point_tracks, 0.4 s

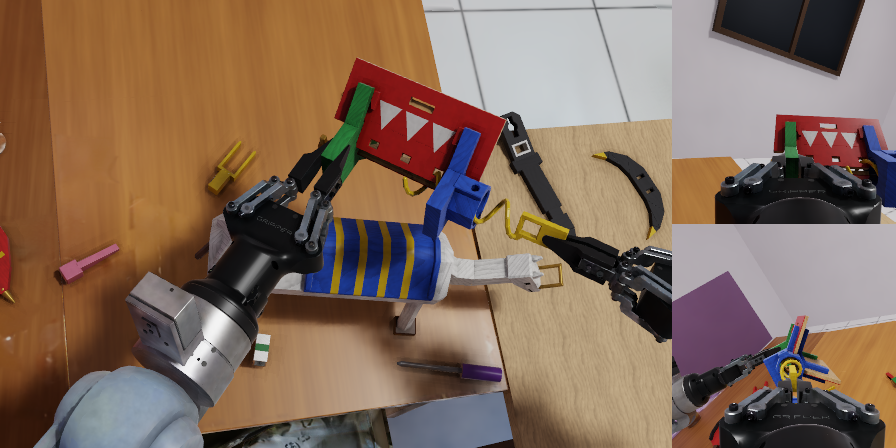R 184 14 647, -86 -42 28, 46 -41 79, 6. L 0 -65 681, 50 -74 45, 86 40 -30, 14. Camera 872, 14 -34 -93
0: (697.1, 306.0, 0.613)
1: (551.4, 247.8, 0.637)
2: (558.9, 234.4, 0.657)
10: (262.2, 252.6, 0.627)
11: (353.2, 157.8, 0.676)
12: (320.1, 143.4, 0.686)

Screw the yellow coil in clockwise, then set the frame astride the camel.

0: (690.8, 306.7, 0.614)
1: (550.3, 239.5, 0.639)
2: (549.3, 243.5, 0.658)
10: (262.2, 252.6, 0.627)
11: (346.2, 154.8, 0.678)
12: (326.7, 146.3, 0.684)
